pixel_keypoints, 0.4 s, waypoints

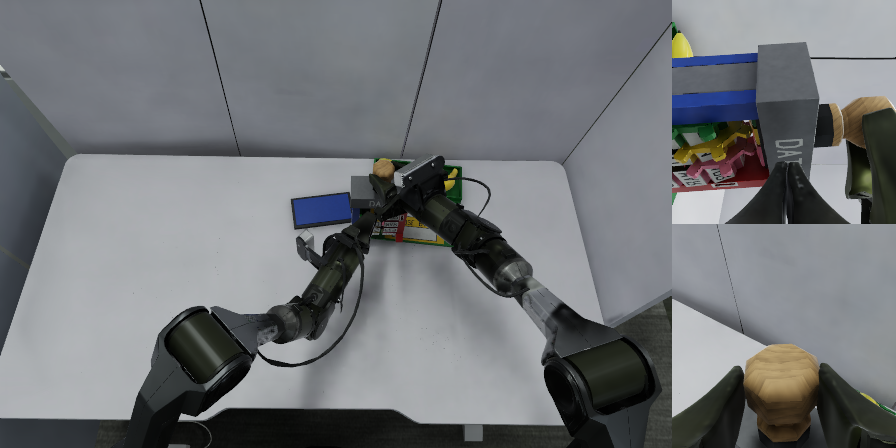R 86 -89 857, -57 -53 63, 81 -51 30, 38. L 61 -10 884, 51 -76 40, 2 -46 -89, 0. Camera 952, 2 -46 -89

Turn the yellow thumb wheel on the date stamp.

R598467470545415473554407460
